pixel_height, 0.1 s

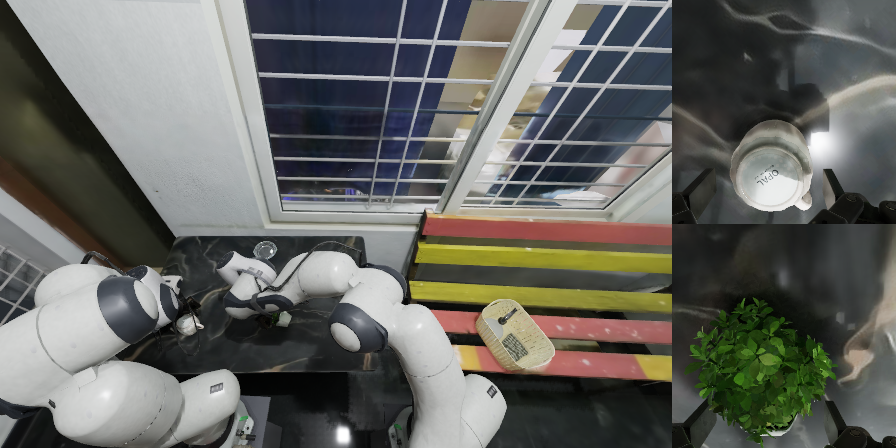R -185 1039 393, 39 91 -13, 32 0 95, 88. L -530 1026 359, 2 100 -1, 70 -1 71, 88. Camera 1081, 2 77 64, 100 -3 0

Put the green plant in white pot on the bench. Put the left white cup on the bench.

R280317030500500502500 L187323044500502501500
